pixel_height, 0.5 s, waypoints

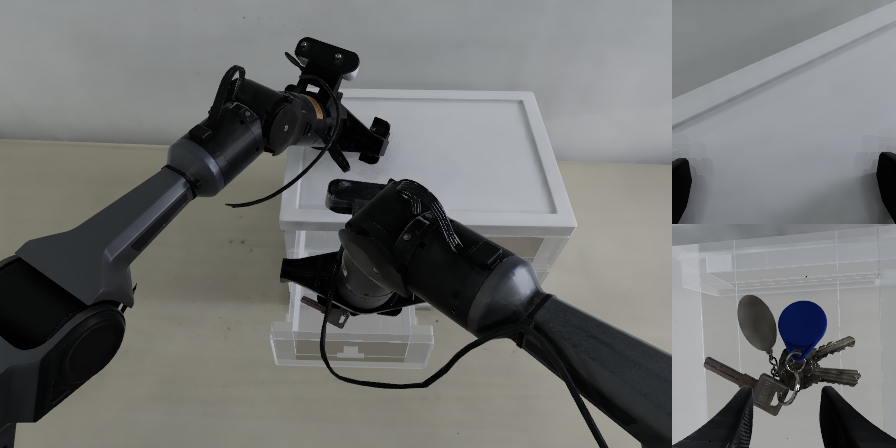R 21 509 295, -9 95 31, 99 13 -9, 34. L 16 473 539, 41 63 66, 85 0 -53, 99. Camera 716, 0 79 61, 100 0 0

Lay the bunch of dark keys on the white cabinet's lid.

R353304181500500500496 L344142214493500505500
